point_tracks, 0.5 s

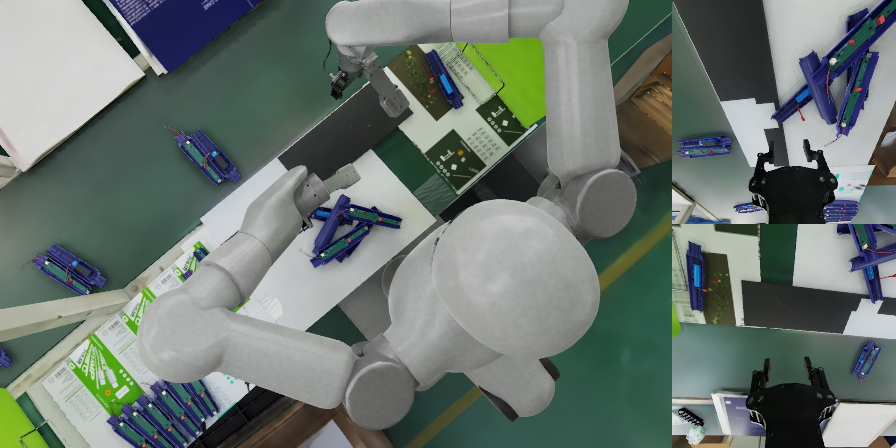R 28 -307 1082, 0 7 100, -67 74 -5, 56. L -95 -24 1170, -14 8 99, 57 82 1, 48. Camera 1274, 0 -7 -100
0: (350.5, 61.5, 0.962)
1: (360.4, 70.5, 1.084)
2: (337.0, 95.7, 1.080)
10: (298.7, 207.8, 1.052)
11: (303.8, 225.5, 1.171)
12: (287.4, 202.0, 1.170)

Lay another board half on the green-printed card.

0: (350.4, 61.7, 0.962)
1: (360.4, 70.6, 1.084)
2: (337.0, 95.8, 1.080)
10: (329.9, 201.4, 1.053)
11: (325.7, 221.6, 1.170)
12: (319.1, 191.7, 1.172)
